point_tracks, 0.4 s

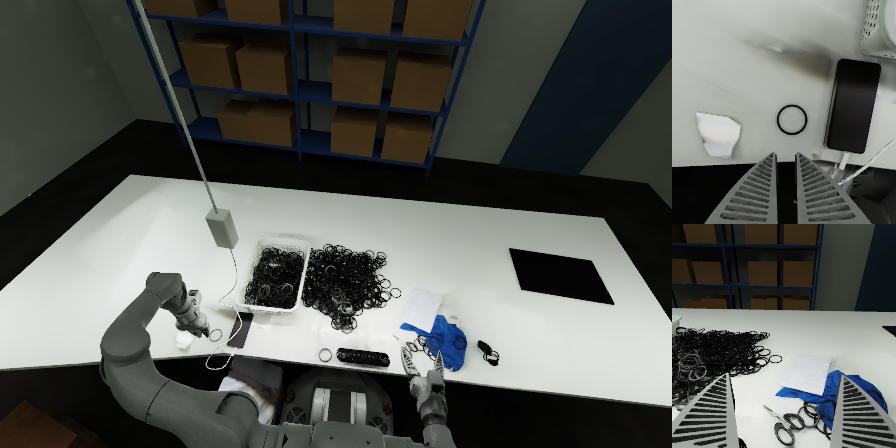R 302 458 1029, 10 -42 90, 99 10 -6, 119. L -538 449 1169, -3 68 74, 100 -1 5, 20. Camera 1280, 3 -69 -73
0: (426.6, 382.5, 0.921)
1: (400.8, 349.4, 1.034)
2: (440.0, 354.4, 1.025)
10: (193.7, 321.7, 1.081)
11: (208.6, 334.2, 1.170)
12: (198.5, 334.5, 1.168)

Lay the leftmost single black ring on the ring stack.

10: (196.2, 320.4, 1.128)
11: (210.2, 332.7, 1.216)
12: (200.3, 332.9, 1.214)
